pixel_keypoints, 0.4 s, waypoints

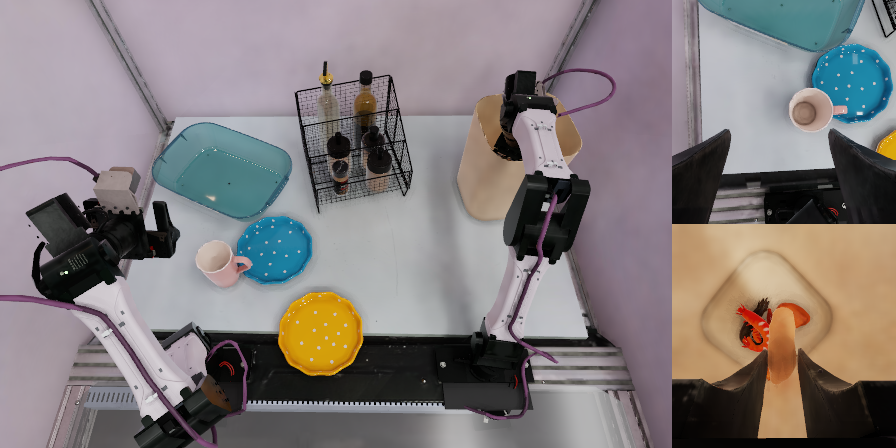R 436 -159 1005, 46 11 88, 74 50 -45, 25. L -347 13 772, 10 -40 91, 100 5 -8, 86. Camera 943, -4 -52 -86

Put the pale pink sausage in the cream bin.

R666399535662423527670429539 L281556500344512500291508500
